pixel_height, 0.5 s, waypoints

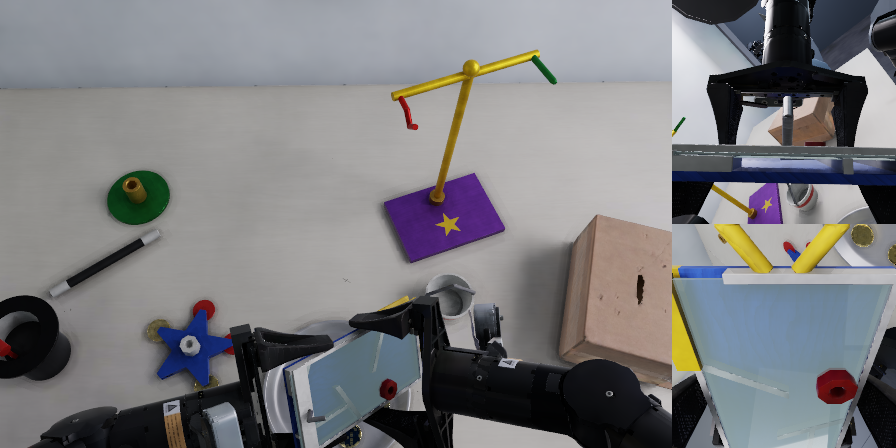R 29 629 164, -85 45 26, 12 66 -74, 100. L -17 607 136, 96 10 26, 13 66 -74, 92. Camera 862, -1 88 47, 100 1 0

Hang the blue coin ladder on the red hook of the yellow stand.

R371369232500500500480 L326391255500500500488
